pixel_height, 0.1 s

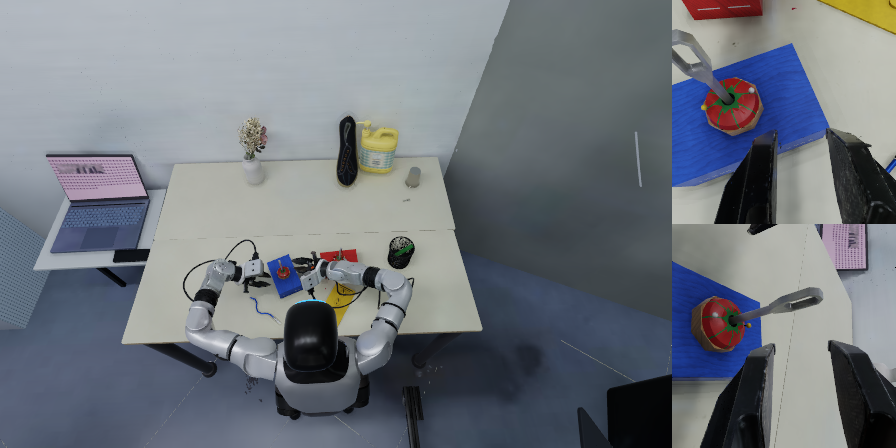R -147 1068 518, -89 34 30, -16 -86 49, 24. L -242 1097 475, 72 69 10, 8 6 -100, 24. Camera 1213, -1 84 54, 100 1 0

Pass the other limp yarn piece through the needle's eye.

R296265145500500500501 L268290106502521508499
